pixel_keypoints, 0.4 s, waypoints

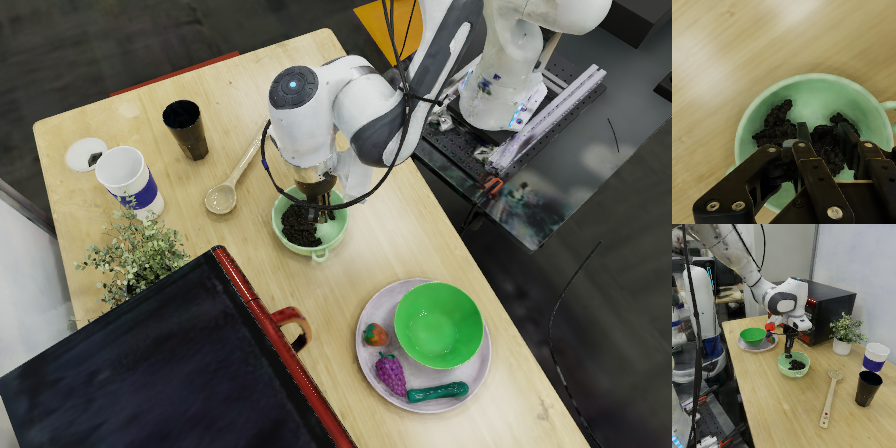R -23 -26 970, 10 45 89, -19 88 -43, 29. Camera 940, -1 -45 -89

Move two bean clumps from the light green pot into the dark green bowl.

R523467416526509420525524432
